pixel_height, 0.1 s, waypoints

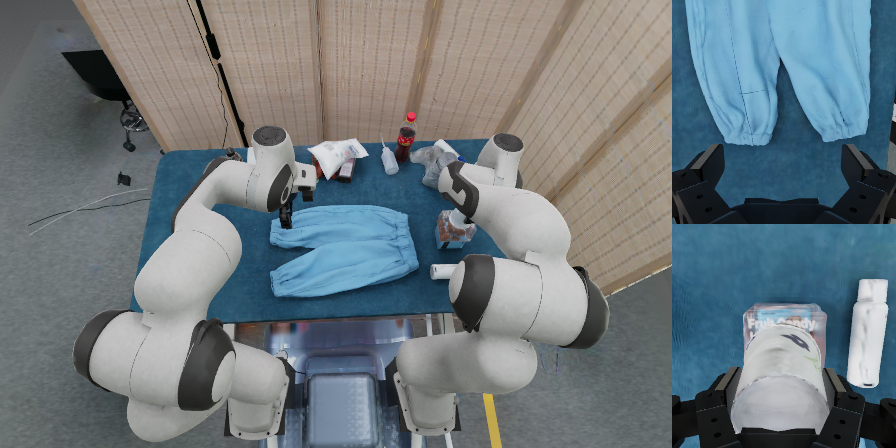R 396 1008 568, 0 100 0, 3 0 -100, 59. L -141 929 520, 1 100 0, 3 0 -100, 85. Camera 1216, -1 89 46, 100 1 0

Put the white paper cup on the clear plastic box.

R466211209500501500501 L289212288500500500501
